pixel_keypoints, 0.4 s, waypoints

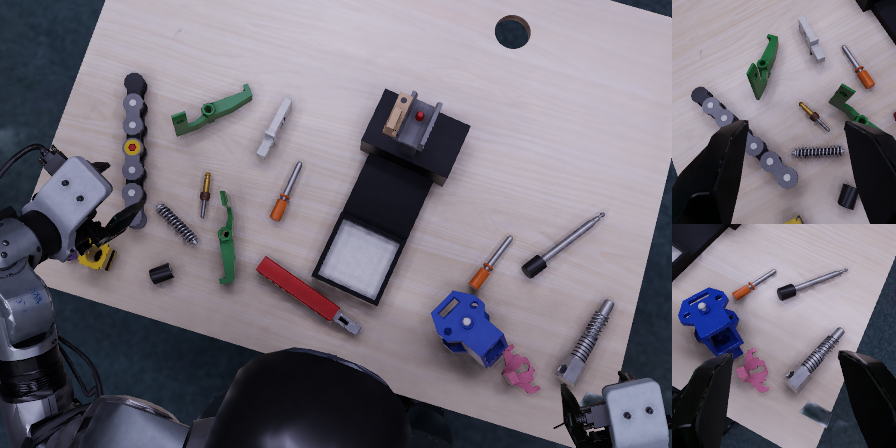R 268 169 863, -13 -57 81, 98 -20 2, 56. L -233 -38 900, 51 -43 74, 67 74 -3, 50. Camera 1082, 0 -17 -99

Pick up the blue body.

R746782557672735571727689571 L193519523283522541264439533
